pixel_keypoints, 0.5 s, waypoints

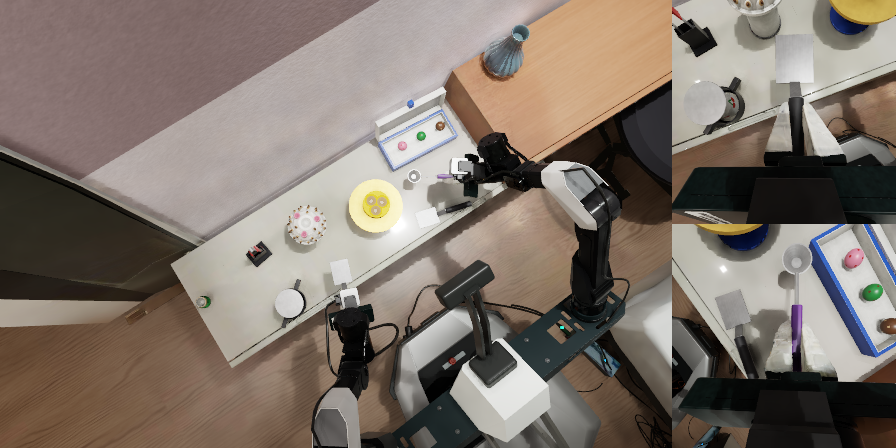R 312 -131 1366, -65 2 76, 5 -100 7, 12. L 29 189 1259, -15 -52 84, 98 -21 4, 16. Camera 1418, 0 -15 -99

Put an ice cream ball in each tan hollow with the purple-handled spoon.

R644434465614432481615421478 L520660500515609500507612500
